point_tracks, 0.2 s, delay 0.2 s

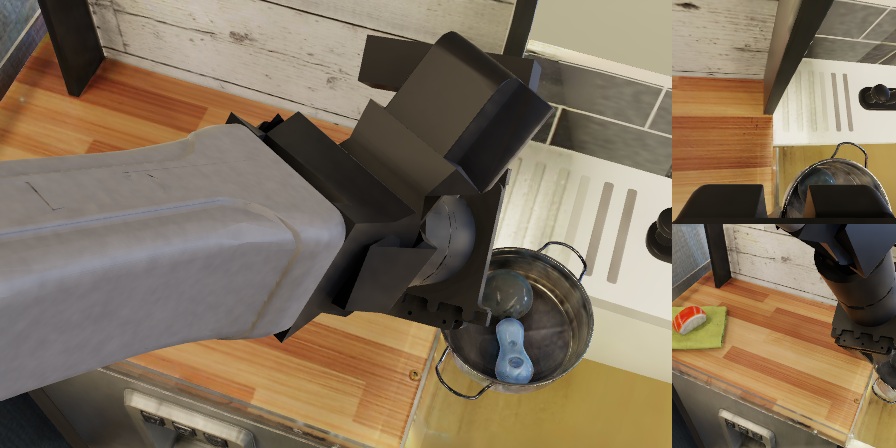R 71 50 599, 35 2 94, 91 21 -35, 4. Camera 596, 0 -50 -86
0: (391.8, 313.5, 0.487)
1: (428.8, 296.6, 0.603)
2: (464.3, 305.4, 0.595)

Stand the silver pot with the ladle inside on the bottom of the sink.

0: (503.6, 339.0, 0.472)
1: (538.8, 319.7, 0.584)
2: (569.4, 330.7, 0.576)
